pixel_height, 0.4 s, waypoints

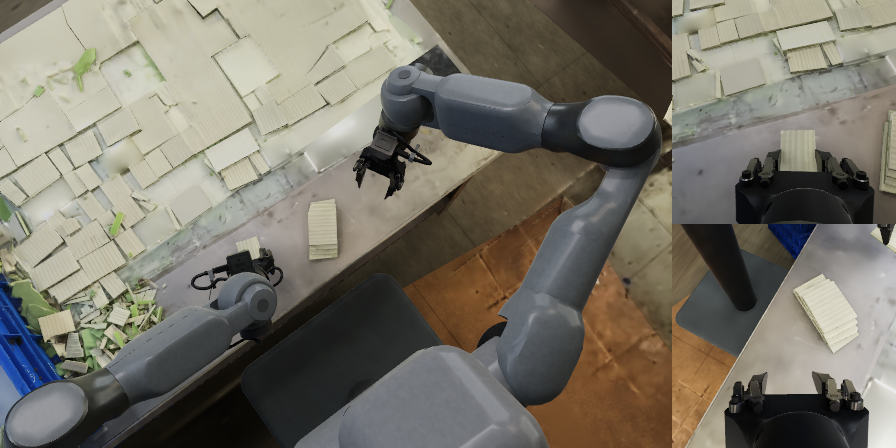R 78 1335 337, -14 94 -32, -91 1 42, 60. L -181 1346 202, -14 89 44, 95 0 30, 45. Camera 1400, 0 98 19, 100 0 0

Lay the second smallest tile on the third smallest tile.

R420159069500550501490 L284245073501515499489
